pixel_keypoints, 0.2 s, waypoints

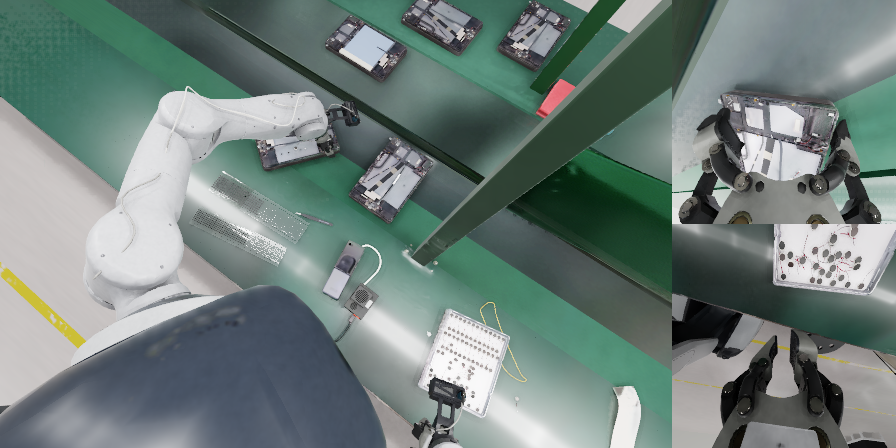R 210 452 813, 5 11 99, 95 31 -9, 17. L -29 -276 1138, 19 -4 98, 29 96 -1, 120. Camera 1029, 0 -28 -96

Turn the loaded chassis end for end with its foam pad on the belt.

R605839500584793500602804500 L482350503498395503481330503
